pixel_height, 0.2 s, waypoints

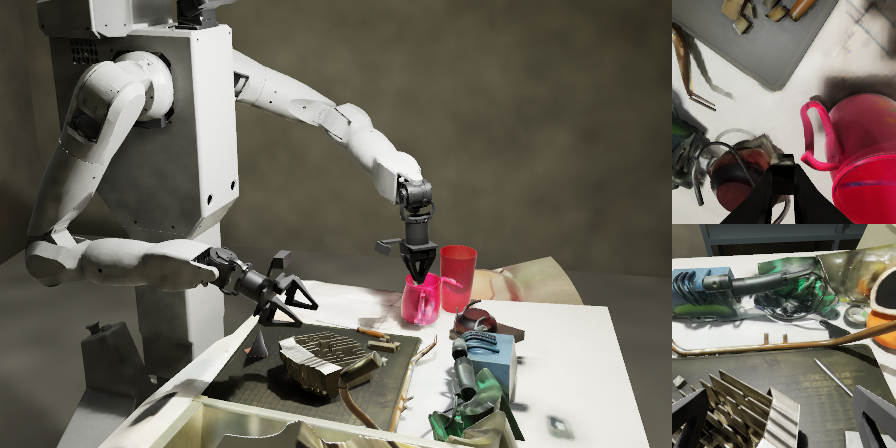R -65 732 1460, 88 36 -32, -34 -1 -94, 89. L 202 779 1744, 6 99 -13, -28 14 95, 13. Camera 931, 0 34 94, 100 0 0

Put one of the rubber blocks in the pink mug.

R306313200 L422266160493469499487
